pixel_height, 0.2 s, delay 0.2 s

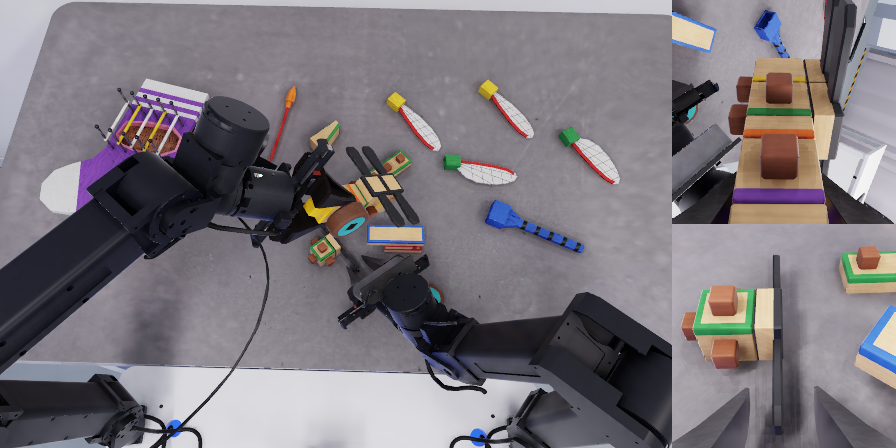R 40 797 265, -50 51 70, 81 0 59, 31. L 7 558 263, 79 59 15, 54 -79 29, 31. Camera 824, 0 92 39, 100 0 0

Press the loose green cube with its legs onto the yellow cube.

R350259015501499500501 L341207265500500500485
